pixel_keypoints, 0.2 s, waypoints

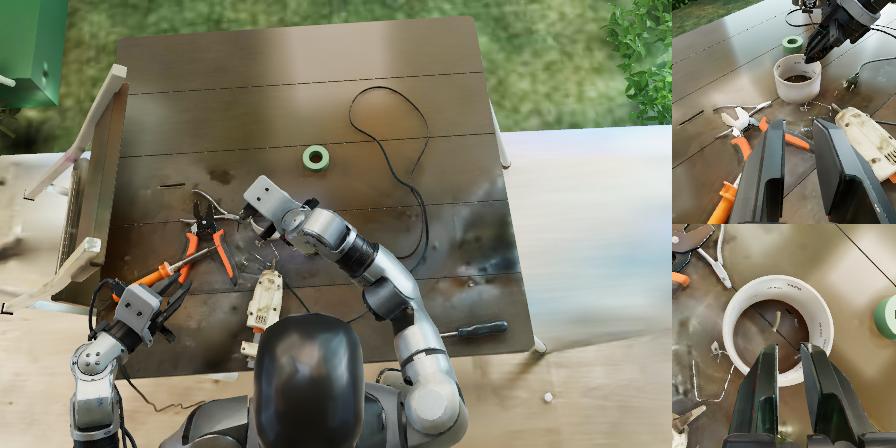R -103 -22 959, -35 -20 91, 67 -73 10, 13. L -242 92 833, 54 -61 59, 79 61 -9, 16. Camera 976, -1 -31 -95

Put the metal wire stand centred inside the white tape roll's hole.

R469506494444500495453481495 L303652539371587529357567528
